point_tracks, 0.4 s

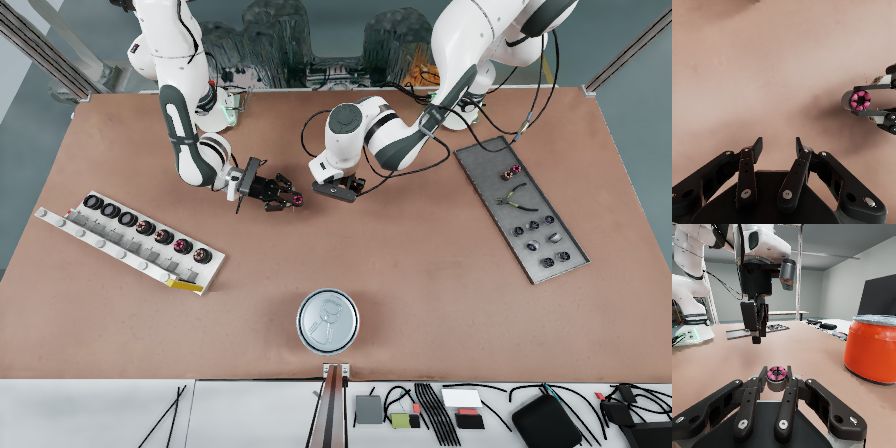R -131 -82 870, 95 29 10, -24 91 -33, 36. L 17 -112 864, -1 30 95, -96 -28 8, 58. Camera 943, -2 -33 -94
0: (261.7, 188.7, 0.858)
1: (299.3, 192.3, 0.880)
2: (294.5, 207.0, 0.861)
10: (342.5, 172.7, 0.750)
11: (330.1, 187.2, 0.867)
12: (352.4, 193.6, 0.861)

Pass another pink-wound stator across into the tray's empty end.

0: (285.3, 196.2, 0.861)
1: (321.1, 201.6, 0.882)
2: (320.0, 207.0, 0.876)
10: (319.0, 180.0, 0.722)
11: (310.1, 196.5, 0.838)
12: (333.9, 200.1, 0.832)
